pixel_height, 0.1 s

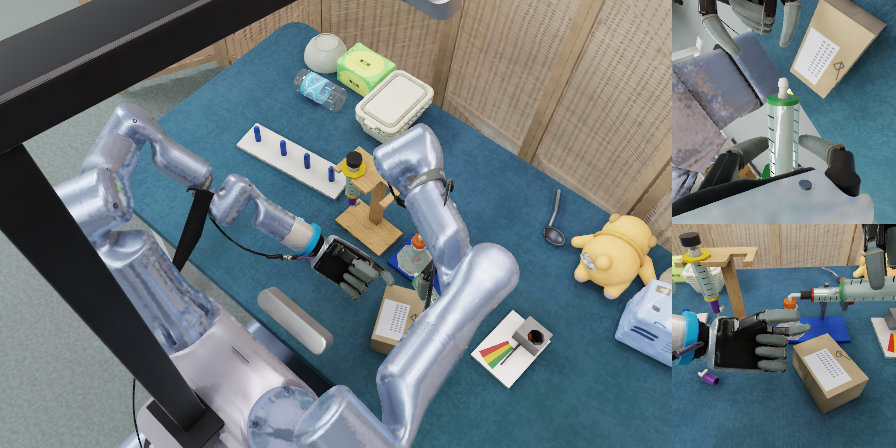R 164 991 438, -54 73 -43, 79 61 6, 29, tips 3 73 131, 5 125 138, -7 87 84, -25 86 81, -44 91 80. L 86 1041 499, 69 -39 -61, 57 81 12, 44, tips -1 61 137, 1 128 145, 11 83 87, 29 84 82, 48 90 80. Camera 1196, 0 86 51, 100 0 0

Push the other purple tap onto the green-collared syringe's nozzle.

R431298205500500500471i500500500r500500500l500500500 L374275147518508500508t500500500i500499500r500500500l500500500
